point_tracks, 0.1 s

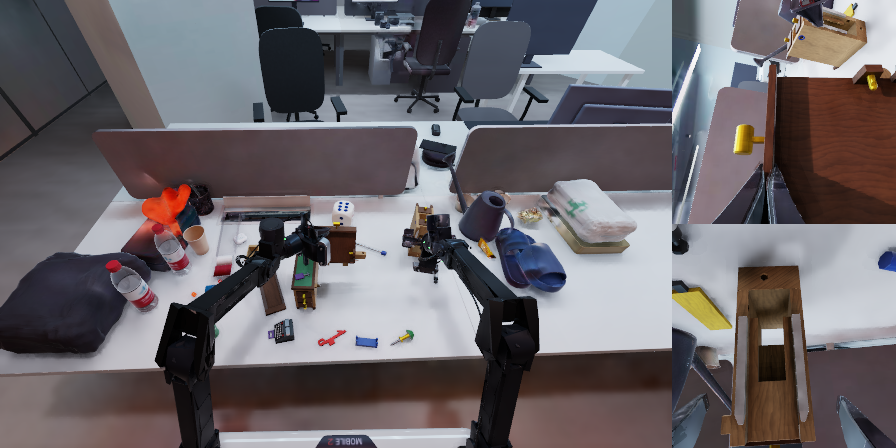R 296 49 967, 7 -6 100, -99 -15 6, 85. L -28 21 854, 78 -30 54, -1 86 50, 6. Camera 865, 1 -69 -72
0: (434.0, 243.3, 0.847)
1: (440.2, 241.1, 0.964)
2: (408.7, 236.2, 0.970)
10: (291.2, 244.8, 0.789)
11: (326.5, 234.8, 0.861)
12: (326.4, 227.2, 0.847)

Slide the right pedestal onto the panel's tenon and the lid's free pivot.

0: (432.5, 242.2, 0.853)
1: (440.9, 238.9, 0.967)
2: (408.8, 234.4, 0.977)
10: (291.2, 244.8, 0.789)
11: (326.5, 233.9, 0.859)
12: (326.4, 228.1, 0.849)
